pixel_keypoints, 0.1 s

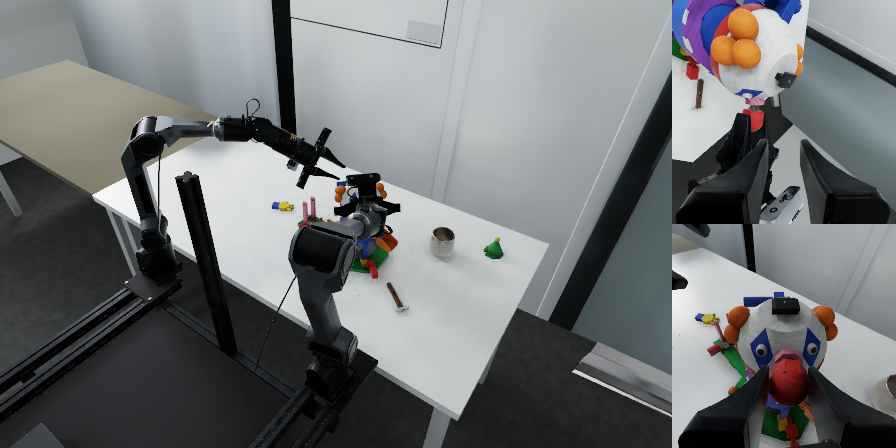R 77 -51 1183, 0 -19 98, 100 -5 -1, 31. L 3 -137 1165, 86 41 31, 44 -90 -3, 27. Camera 948, 1 -77 -63

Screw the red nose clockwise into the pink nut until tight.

R530484501520470500533477503 L461390500504411500498431500
